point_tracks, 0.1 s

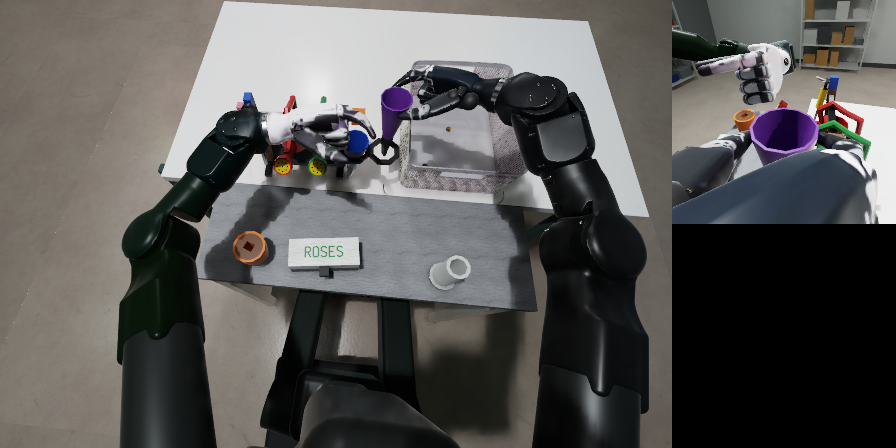R 114 -223 540, -95 27 17, -19 -91 38, 55, tips -15 71 175, -16 143 183, -23 96 122, -42 99 120, -60 102 115. L 36 -121 466, 65 66 -37, 74 -67 10, 51, tips -4 89 170, -7 156 180, 4 105 117, 24 109 118, 42 111 116. Camera 717, -1 -36 -93
0: (463.9, 80.6, 0.520)
1: (403.2, 119.0, 0.526)
2: (392.3, 88.6, 0.555)
3: (-0.015, 0.071, 0.175)
4: (-0.016, 0.143, 0.183)
5: (-0.023, 0.096, 0.122)
6: (-0.042, 0.099, 0.120)
7: (-0.060, 0.102, 0.115)
10: (312.2, 109.4, 0.511)
11: (374.7, 134.2, 0.470)
12: (342.1, 162.7, 0.463)
13: (-0.004, 0.089, 0.170)
14: (-0.007, 0.156, 0.180)
15: (0.004, 0.105, 0.117)
16: (0.024, 0.109, 0.118)
17: (0.042, 0.111, 0.116)

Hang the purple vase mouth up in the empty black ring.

0: (457.0, 94.2, 0.549)
1: (396.3, 121.3, 0.565)
2: (392.6, 110.6, 0.575)
10: (312.3, 109.4, 0.512)
11: (376.2, 132.8, 0.471)
12: (340.5, 164.0, 0.463)
14: (-0.007, 0.155, 0.180)
